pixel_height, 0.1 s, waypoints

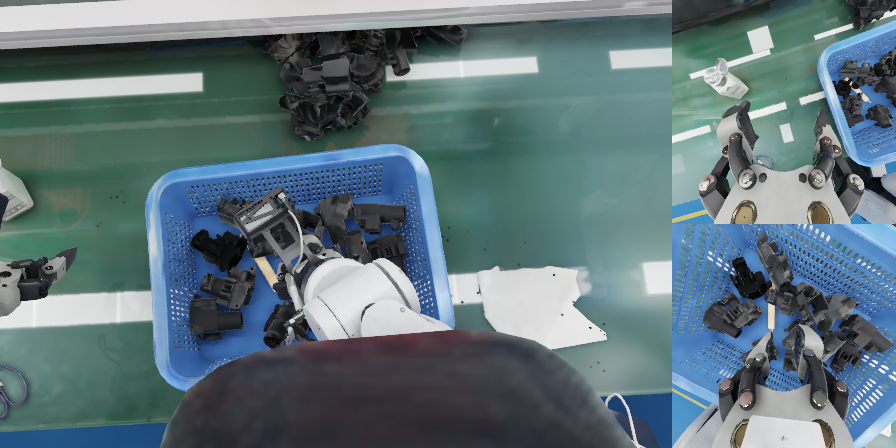R -54 885 167, -34 86 38, 81 7 58, 28. L -364 788 168, 15 75 65, 97 0 -23, 82. Camera 1004, 0 97 24, 100 0 0

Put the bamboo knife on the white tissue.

R282269111498501498499 L035245216500500500502
